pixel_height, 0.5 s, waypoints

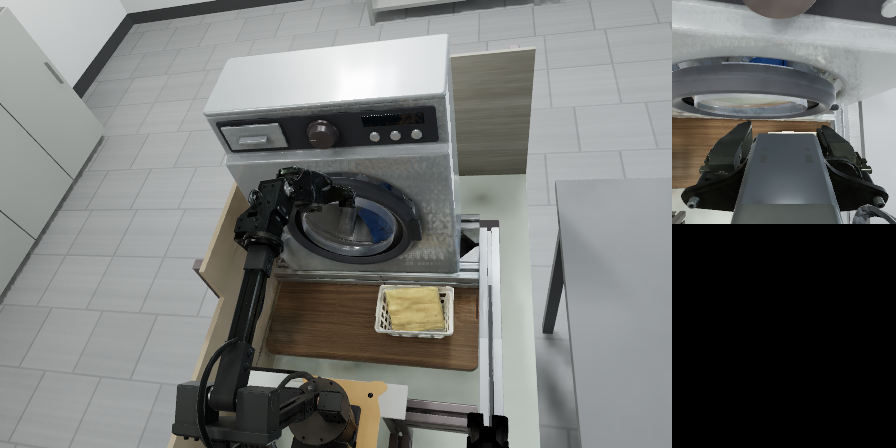R -143 566 500, 26 81 53, 97 -19 -18, 52. Camera 927, -19 77 62, 97 24 0

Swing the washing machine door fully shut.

R333203360499500501504
